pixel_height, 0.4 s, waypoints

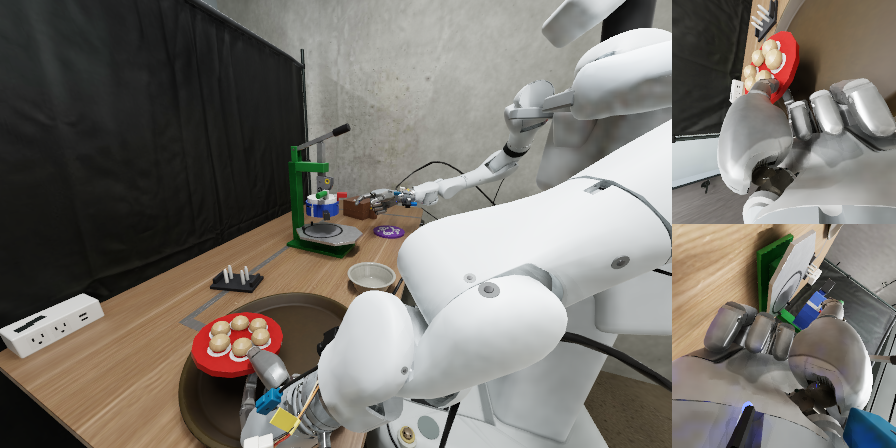R 119 250 921, -69 16 -70, 65 -27 -71, 66, tips -28 -119 246, -26 -201 247, -3 -140 142, 17 -141 135, 35 -148 125. L -129 322 268, -41 16 90, -5 98 -20, 7, tips -54 157 218, -55 173 221, -30 149 127, -9 151 124, 10 157 116. Camera 407, 0 34 94, 100 1 0

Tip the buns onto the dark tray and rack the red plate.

R366205158500500500501t500500500 L254368085477499519493t500500500
